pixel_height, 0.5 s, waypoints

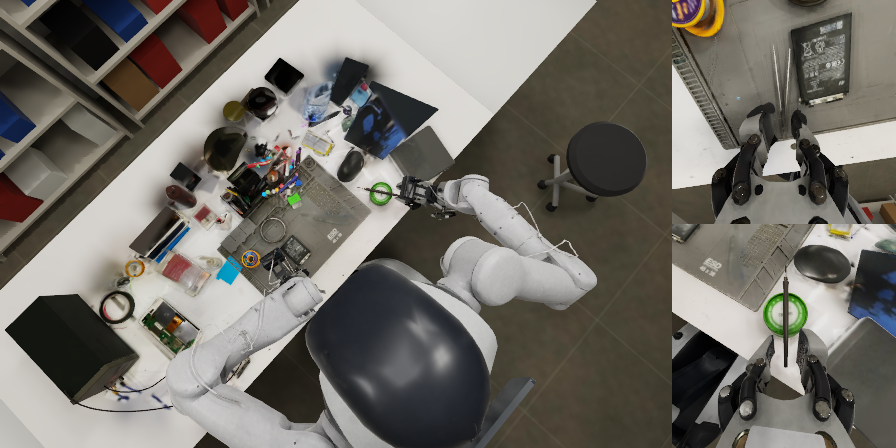R 199 1199 278, -77 62 16, 20 0 98, 30. L -142 1236 20, -19 94 28, 81 -1 58, 20. Camera 1264, 0 99 15, 100 0 0

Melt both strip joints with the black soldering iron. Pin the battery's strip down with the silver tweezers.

R397195044500500500499 L294275014499499500499
